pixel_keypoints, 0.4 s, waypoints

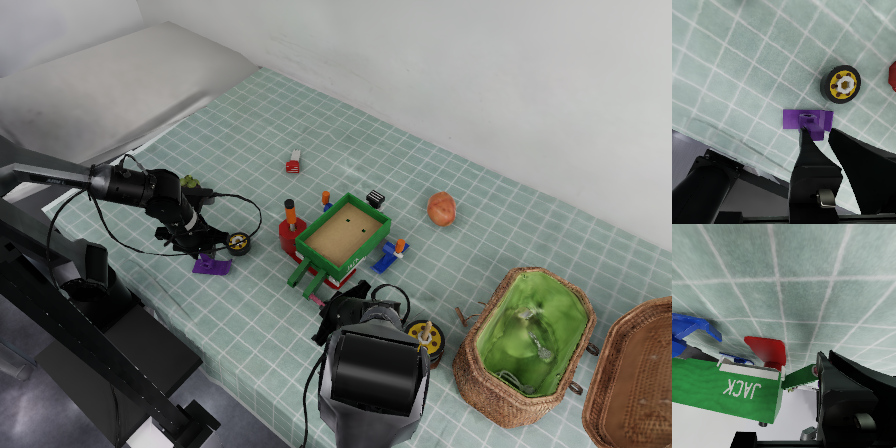R -16 167 871, -38 9 92, -64 69 -33, 9. L -275 57 922, 5 48 87, 99 7 -10, 30. Camera 826, -1 -62 -79

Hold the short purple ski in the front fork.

R517636500495621498488632502 L350501506382543506356539506
